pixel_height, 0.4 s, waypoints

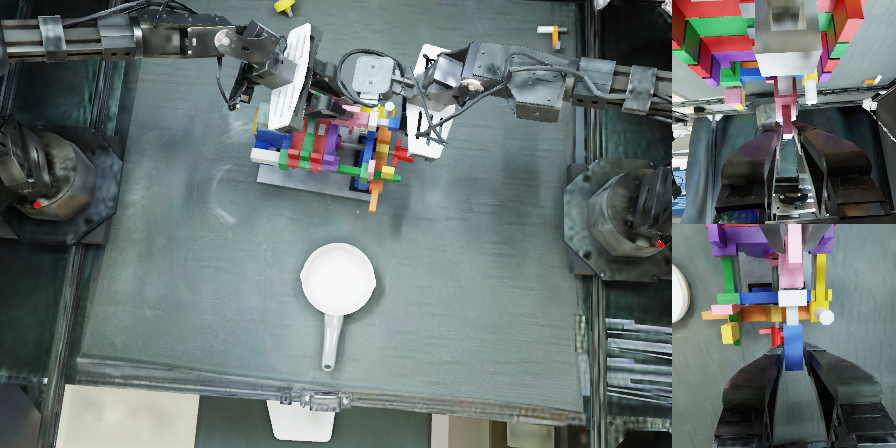R 103 854 350, -29 95 9, 17 -4 98, 16. L 20 835 365, 71 69 -14, 18 1 98, 8. Camera 1031, 0 97 23, 100 0 0

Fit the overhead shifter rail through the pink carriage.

R400123175492501502484 L349110196500500499492
